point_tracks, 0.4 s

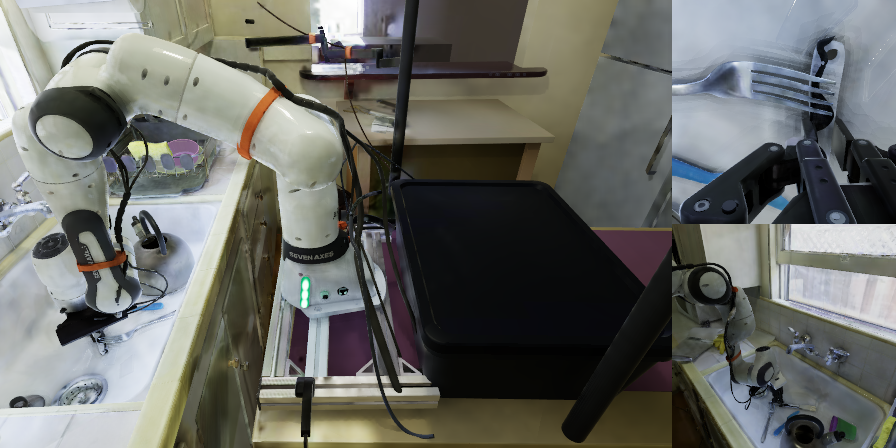R -618 287 1000, -16 71 69, -78 34 -53, 19. Camera 616, 0 -84 -54
0: (84.1, 308.8, 0.917)
1: (105.8, 331.1, 1.010)
2: (89.3, 338.4, 0.990)

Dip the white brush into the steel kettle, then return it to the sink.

0: (80.0, 310.8, 0.912)
1: (98.7, 334.8, 1.000)
2: (90.1, 338.4, 0.990)
